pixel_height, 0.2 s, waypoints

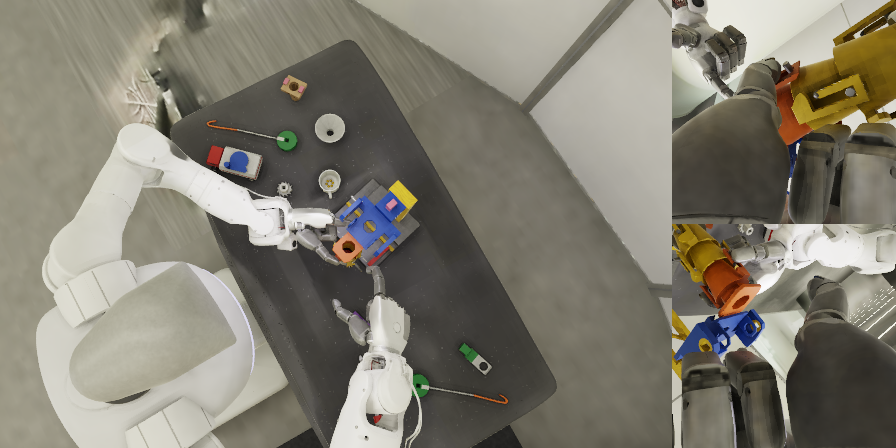R 36 1009 16, -49 73 49, -73 -3 -68, 84, tips -60 -49 198, -58 -147 197, -23 -77 97, -4 -81 91, 15 -88 82. L 21 1123 115, 66 9 -74, 74 10 67, 68, tips -52 60 200, -52 143 199, -21 75 100, -1 76 94, 18 83 84. Camera 1322, 0 99 16, 100 0 0

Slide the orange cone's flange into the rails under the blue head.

R355291313500500500502t500500500i500501500 L347250199500500500458t500500500i500500500
